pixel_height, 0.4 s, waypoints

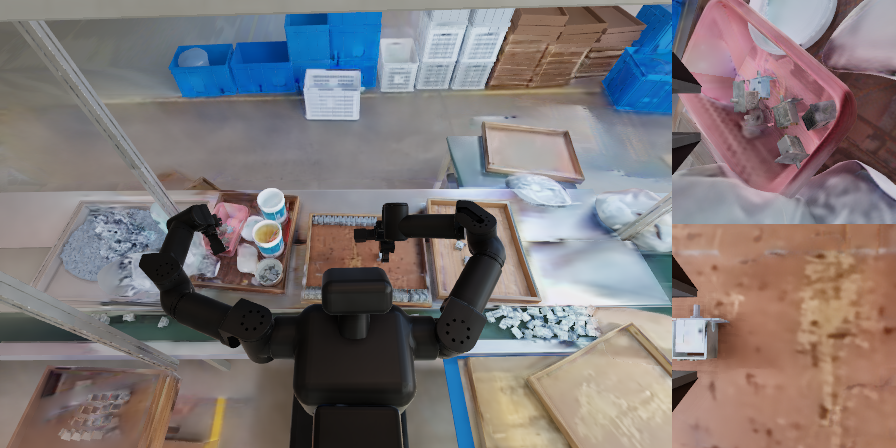R 168 1143 618, 0 100 1, 1 -1 100, 56. L -546 1107 746, -22 84 49, -89 4 -46, 31. Camera 1274, -2 83 56, 100 2 0

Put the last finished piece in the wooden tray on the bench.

R384257110500501499504 L213225167
